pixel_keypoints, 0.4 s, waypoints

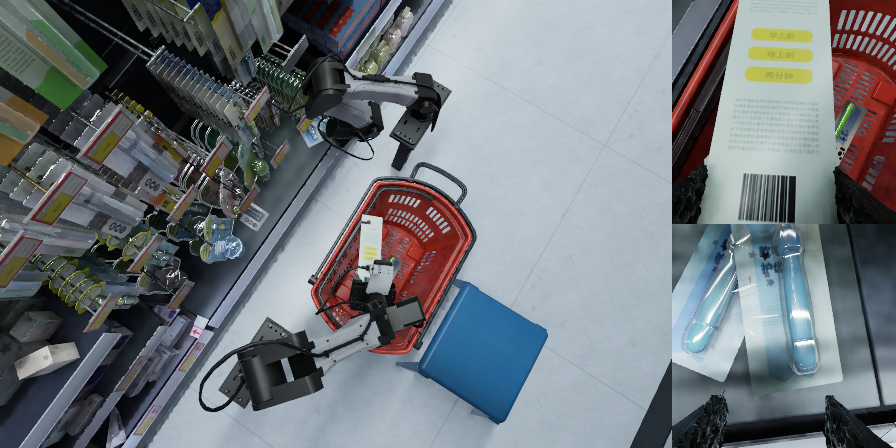R -4 -316 1349, -44 -22 87, 65 -74 15, 50. L 83 145 1031, -6 -40 91, 99 12 11, 58. Camera 1488, 0 -19 -98

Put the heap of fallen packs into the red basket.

R517353500491362497507337497 L546597594556579587533562593
